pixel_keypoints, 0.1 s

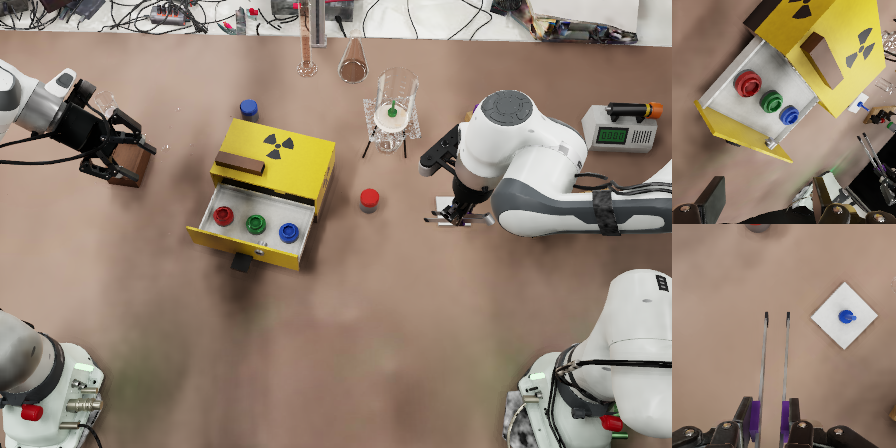R 253 -18 1084, 3 43 90, 73 -63 28, 28. L -382 -120 1065, 74 42 53, 62 -73 -28, 65. Camera 1184, 2 -44 -90

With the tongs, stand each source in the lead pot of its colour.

R643411510633475504643452505 L250364500319388501299432499
